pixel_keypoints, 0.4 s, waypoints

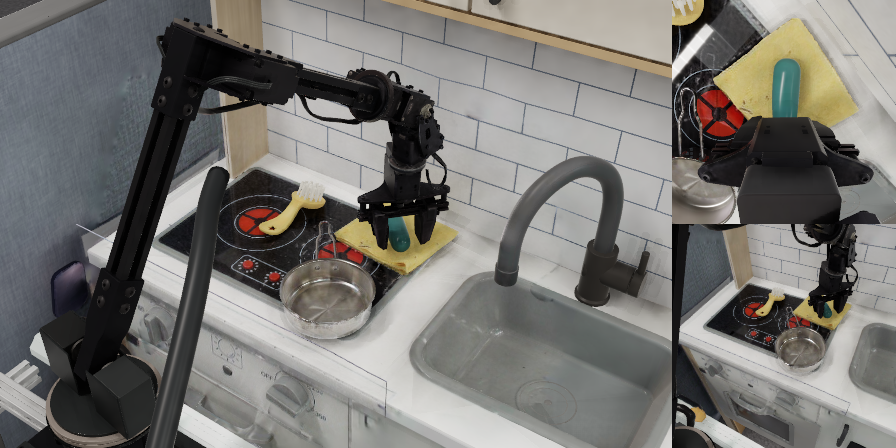R 72 10 959, 0 79 62, 98 -13 17, 36. Camera 625, 0 -79 -61

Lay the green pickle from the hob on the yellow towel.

R570373498534517496595505499
